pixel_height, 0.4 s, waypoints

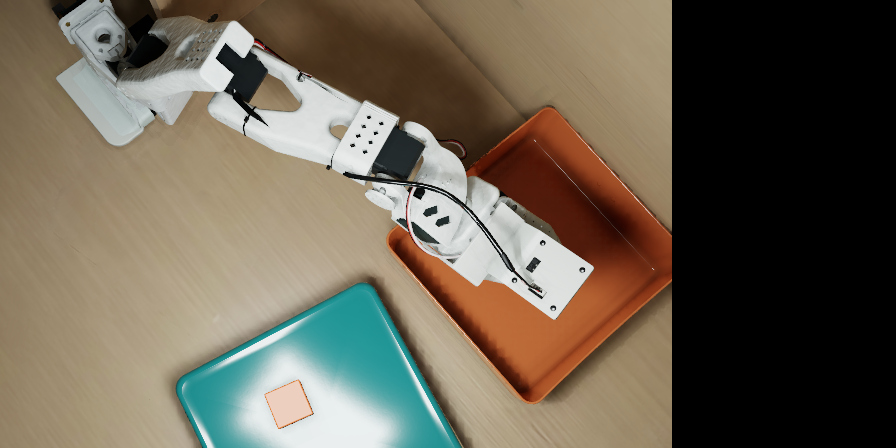R 159 710 128, 70 59 -41, -63 22 -75, 32. Camera 806, 0 98 22, 100 0 0

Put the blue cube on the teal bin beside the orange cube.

R530265096500500500478
